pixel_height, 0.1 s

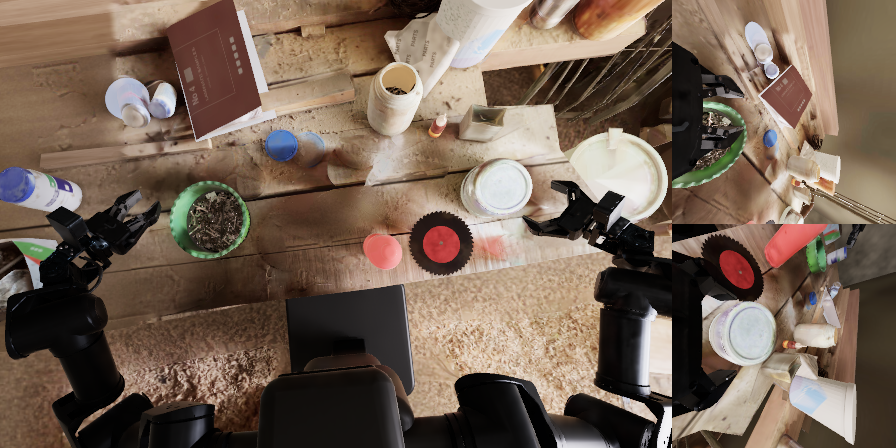R 443 802 111, -62 57 53, 65 0 76, 101. L -454 717 98, 40 53 75, 88 0 -47, 46. Camera 940, -4 100 7, 100 4 0

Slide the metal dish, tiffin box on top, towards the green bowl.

R532201133499500500501 L146202222500500500499
